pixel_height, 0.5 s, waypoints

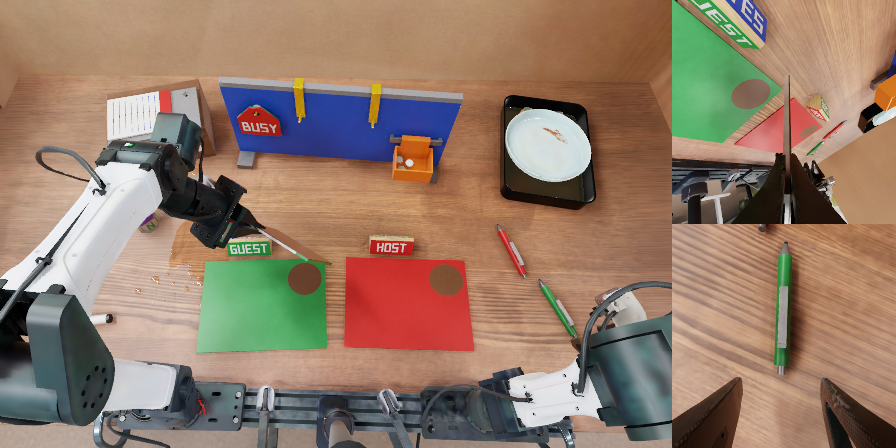R 450 750 158, -18 88 45, 92 -1 38, 54. L -128 640 317, 59 81 6, 49 -41 77, 5. Camera 799, 1 89 45, 100 -1 0

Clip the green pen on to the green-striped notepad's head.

R576332017499501502501 L256227158500500500495
